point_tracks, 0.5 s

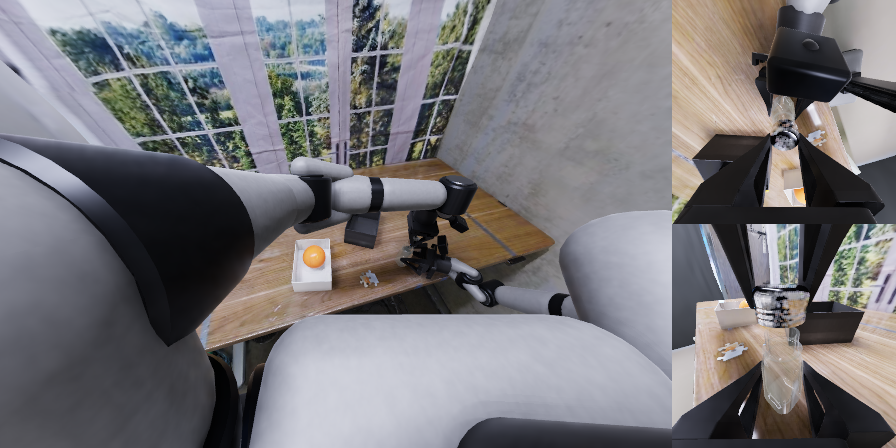R 234 103 637, -93 -22 29, 36 -67 65, 46. L 237 46 574, -2 70 72, -20 70 -69, 32. Base. Camera 571, 1 -69 -72
0: (443.7, 264.4, 0.602)
1: (403.6, 262.0, 0.616)
2: (406.1, 247.0, 0.659)
10: (428.0, 209.5, 0.489)
11: (414.3, 245.7, 0.557)
12: (413.0, 232.9, 0.592)
base: (0.000, 0.000, 0.000)

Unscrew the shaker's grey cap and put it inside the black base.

0: (443.9, 264.1, 0.603)
1: (403.9, 262.0, 0.616)
2: (406.0, 247.4, 0.657)
10: (399.6, 193.5, 0.532)
11: (389.7, 227.7, 0.604)
12: (390.4, 218.3, 0.634)
base: (0.000, 0.000, -0.002)
